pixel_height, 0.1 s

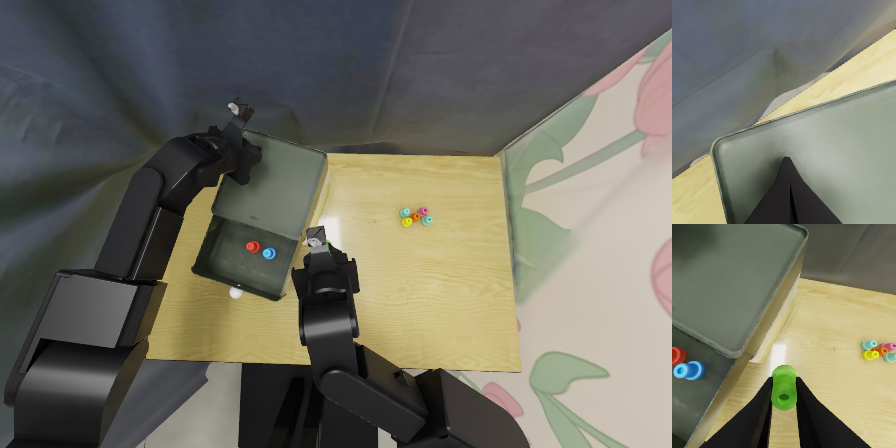R -28 494 19, -8 78 62, 99 -2 16, 18. L -173 526 229, 35 81 47, 80 1 -60, 0. Base. Camera 752, -1 99 14, 100 1 0

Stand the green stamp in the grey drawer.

R293256270502493501487 L256158205496499502500 B500500500
